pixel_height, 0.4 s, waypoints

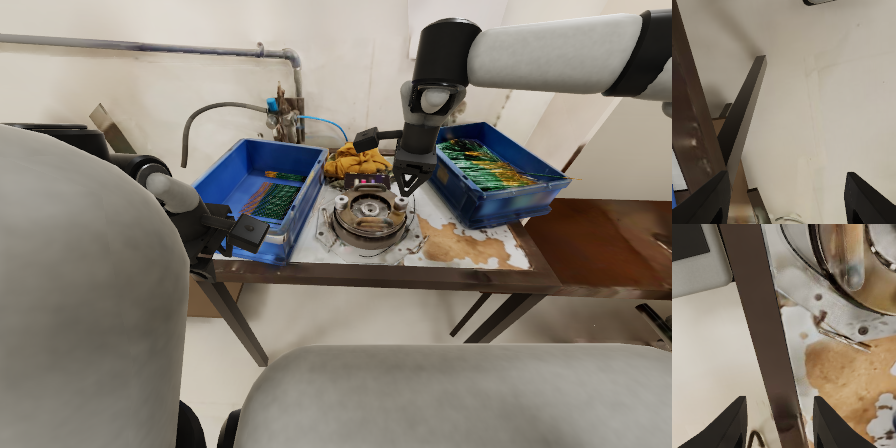R 140 310 403, 0 100 0, 23 0 97, 28. L -195 347 243, 7 100 -1, -20 0 -98, 49. Base. Camera 561, 0 72 70, 100 0 0

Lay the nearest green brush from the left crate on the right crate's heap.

R406187251500500500499 L218265214500500500501 B520500500
